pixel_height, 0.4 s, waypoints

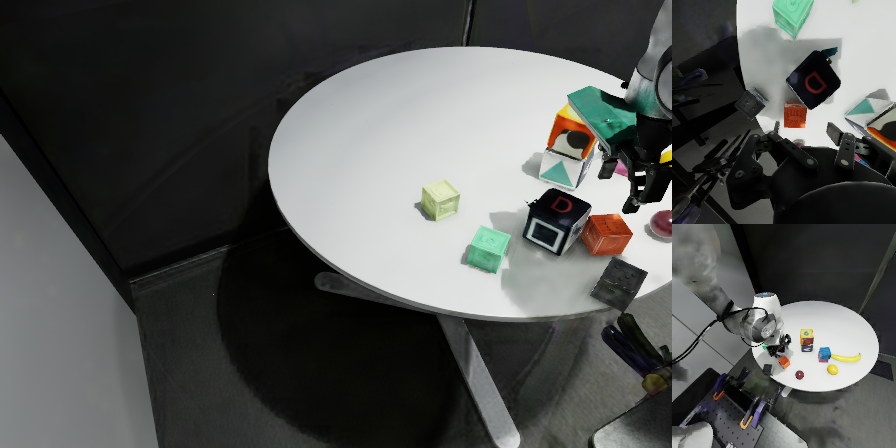R 429 528 547, 1 100 -2, -3 2 100, 83. Camera 649, -5 72 69, 100 7 0

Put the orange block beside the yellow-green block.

R608231039502500502499
